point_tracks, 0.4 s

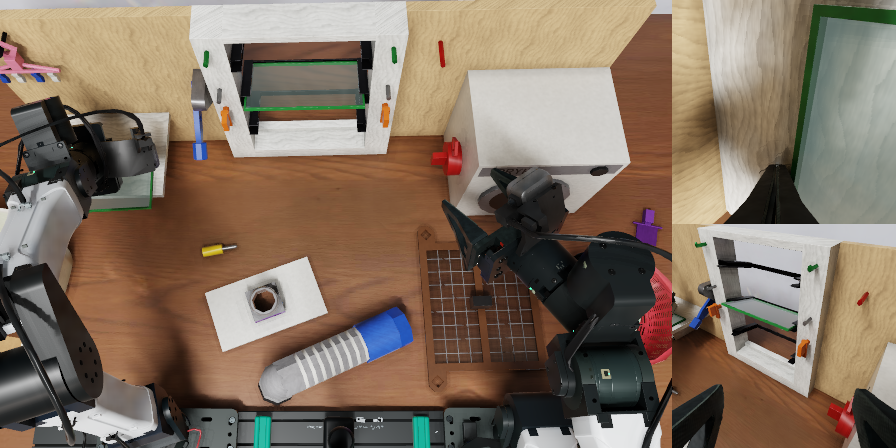R 161 -35 661, -54 -70 46, 83 -52 18, 68. L -363 -118 889, -11 -34 93, 14 93 35, 1. Camera 914, 0 -33 -94
0: (548.6, 270.7, 0.605)
1: (444.8, 213.6, 0.653)
2: (504.6, 174.9, 0.669)
10: (79.5, 167.6, 0.777)
11: (105.4, 155.2, 0.893)
12: (101.7, 142.3, 0.886)

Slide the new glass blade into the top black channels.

0: (548.6, 270.8, 0.605)
1: (444.9, 213.5, 0.653)
2: (504.7, 174.8, 0.669)
10: (77.8, 168.3, 0.776)
11: (103.5, 156.8, 0.892)
12: (99.5, 143.1, 0.885)
